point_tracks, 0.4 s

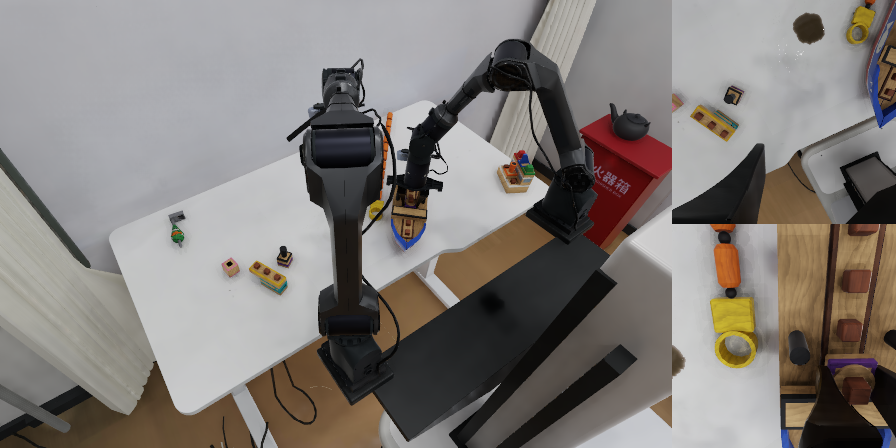R 206 -63 1163, 1 63 78, 98 13 -11, 30. L 10 -119 911, 1 57 82, 99 -12 8, 115. Camera 932, 0 -64 -77
0: (417.1, 169.4, 1.070)
1: (401.7, 200.1, 1.166)
2: (420.1, 202.4, 1.161)
10: (340.7, 126.4, 0.812)
11: (371.5, 165.1, 0.916)
12: (309.4, 172.3, 0.905)

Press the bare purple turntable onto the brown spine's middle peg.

0: (416.5, 171.3, 1.078)
1: (407.2, 202.8, 1.171)
2: (414.4, 203.7, 1.169)
10: (340.7, 126.3, 0.812)
11: (371.4, 165.0, 0.916)
12: (309.4, 172.2, 0.905)
